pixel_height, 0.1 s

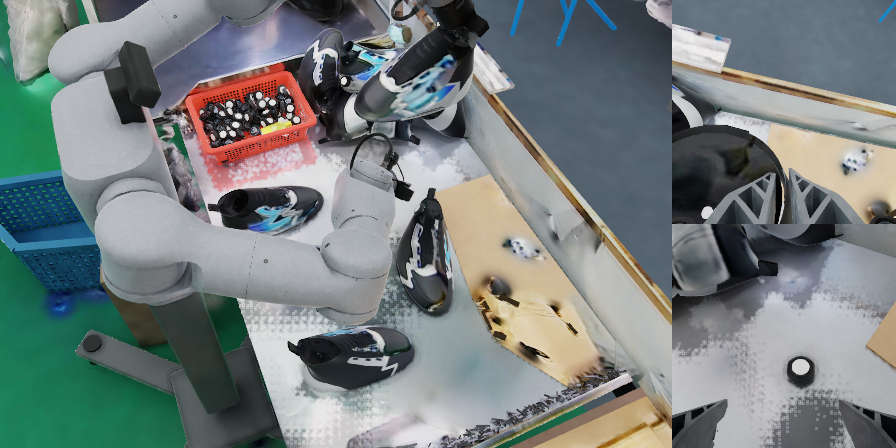R 124 1031 875, 29 69 66, 87 10 -48, 57. L 256 716 943, 47 87 17, 54 -13 -83, 6. Camera 1146, 0 81 59, 100 0 0

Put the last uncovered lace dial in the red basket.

R387179084496520499501 L469047431500500500494
